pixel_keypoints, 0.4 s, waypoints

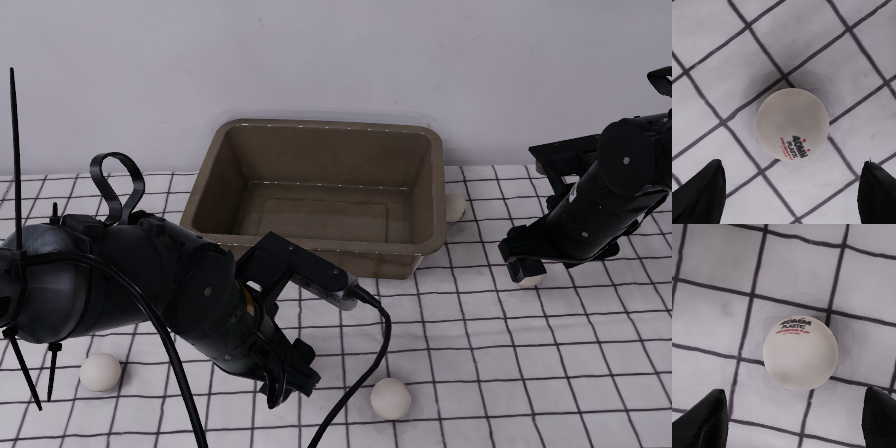R 231 42 621, -5 46 89, 97 -20 16, 56. L -64 134 541, 19 48 86, 82 40 -40, 57. Camera 549, -2 -69 -73

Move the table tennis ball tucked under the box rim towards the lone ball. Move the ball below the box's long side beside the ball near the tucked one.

R734505585663578575716560572 L414663595480738582427686576
